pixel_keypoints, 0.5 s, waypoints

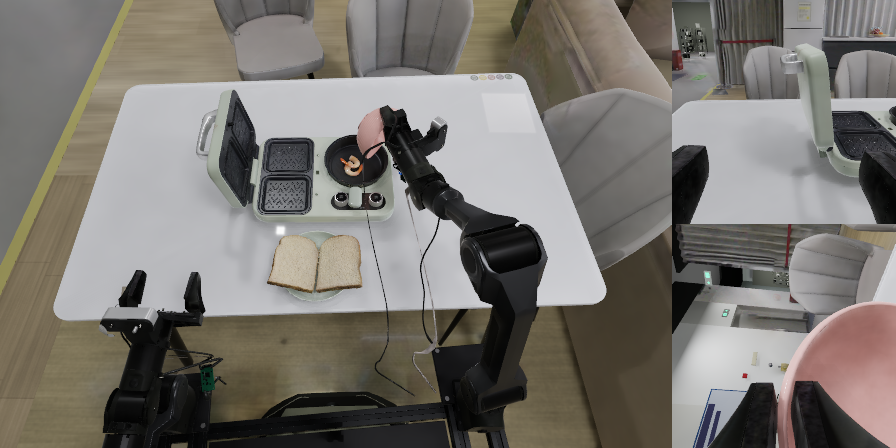R 111 -240 897, -32 -81 49, 10 49 87, 6. L -310 101 743, 3 -85 52, 100 3 0, 83. Camera 884, -2 -51 -86

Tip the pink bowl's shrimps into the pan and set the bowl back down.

R596396490576349526580358515
